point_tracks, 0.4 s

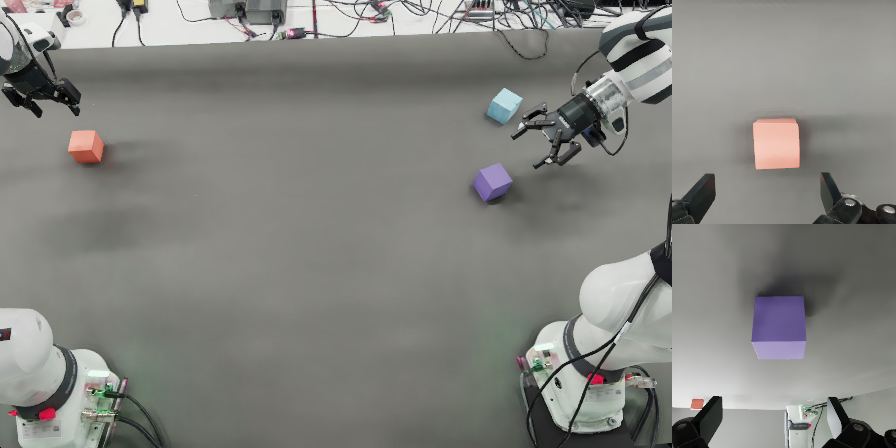R 441 -168 1089, -75 56 36, 40 81 -42, 85. L -667 -265 1114, 1 43 90, 100 -6 2, 84. Camera 1033, 0 -45 -89
0: (569.8, 120.3, 1.045)
1: (510.1, 136.4, 1.111)
2: (535.5, 169.7, 1.067)
10: (29.4, 78.7, 1.005)
11: (81.4, 113.2, 1.115)
12: (37.8, 115.4, 1.113)

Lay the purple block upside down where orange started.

0: (570.2, 120.8, 1.044)
1: (510.4, 136.9, 1.111)
2: (535.8, 170.2, 1.067)
10: (29.4, 78.7, 1.005)
11: (81.3, 113.2, 1.114)
12: (37.7, 115.4, 1.112)
